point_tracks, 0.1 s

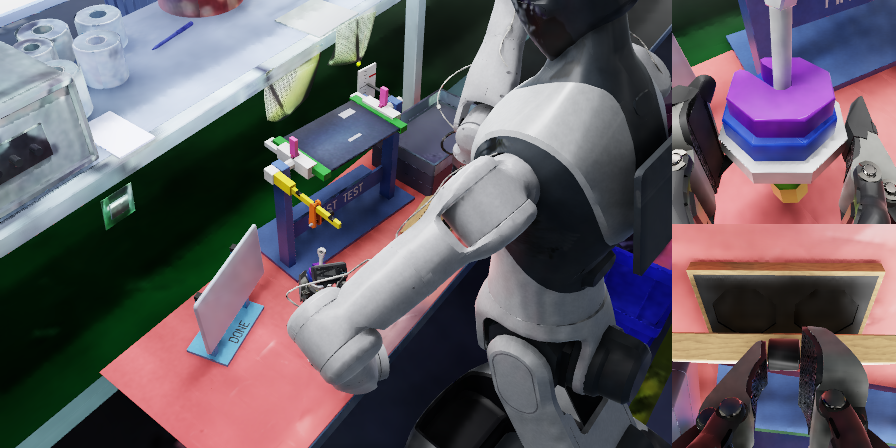R 285 -39 1543, -9 68 73, -49 60 -63, 18. L -36 116 1367, -33 -61 72, 94 -15 30, 68. Camera 1140, 0 -72 -69
0: (464.1, 171.8, 1.456)
1: (455.4, 203.5, 1.555)
2: (449.5, 212.7, 1.531)
10: (337.3, 316.7, 1.281)
11: (338.2, 273.8, 1.381)
12: (299.8, 280.8, 1.354)

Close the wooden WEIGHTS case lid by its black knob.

0: (468.0, 176.1, 1.459)
1: (456.8, 207.5, 1.558)
2: (451.9, 215.2, 1.538)
10: (337.3, 314.0, 1.276)
11: (335.0, 271.5, 1.373)
12: (303.2, 277.2, 1.352)
